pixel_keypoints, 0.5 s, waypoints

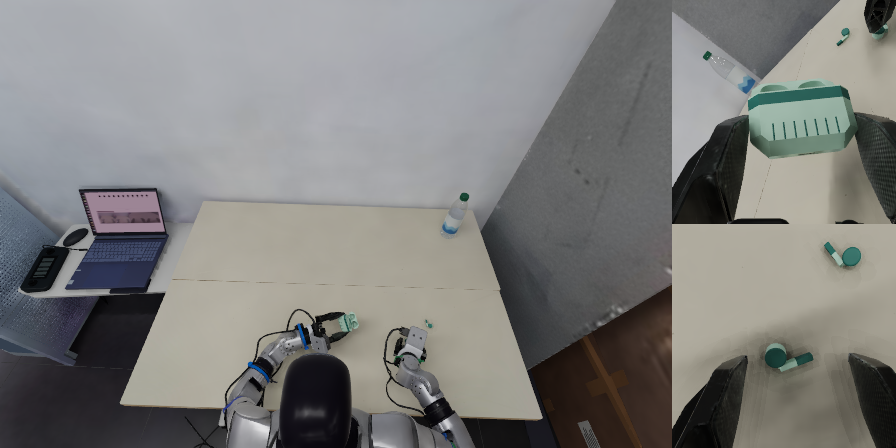R 234 373 972, 27 -7 96, 92 30 -24, 55. L 23 305 954, 94 -24 24, 20 96 18, 54. Camera 1008, 2 -65 -76

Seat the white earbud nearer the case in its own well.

R571704522564670518583683520 L470667500509655496506641504
